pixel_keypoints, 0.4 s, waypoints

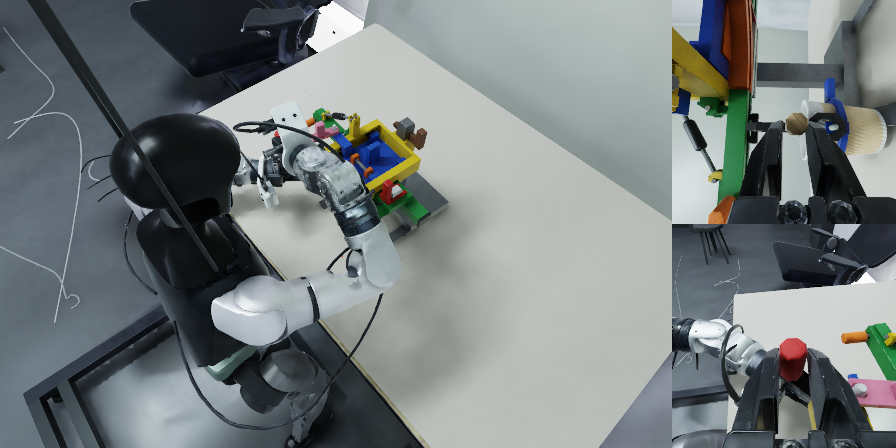R -103 -157 773, -44 -48 76, 87 -42 25, 17. L -54 -111 903, 100 2 -2, 1 53 85, 15. Camera 824, 0 -52 -85

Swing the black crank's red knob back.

R472403509439373509454364507 L421423500476431497475419503
